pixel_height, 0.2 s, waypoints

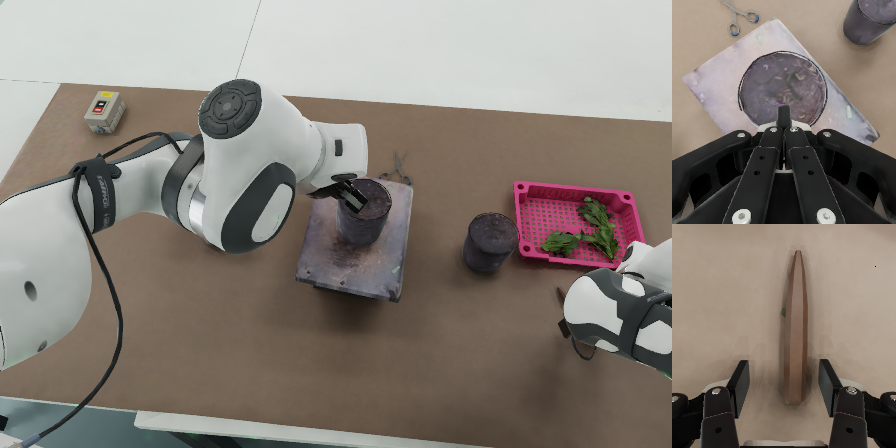R 442 844 323, -4 99 11, 96 1 26, 56. L 19 628 468, 37 87 33, 66 0 -75, 0. Camera 864, -1 84 55, 100 1 0

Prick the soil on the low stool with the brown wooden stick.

R582327017500501498501 L351195236500500500501
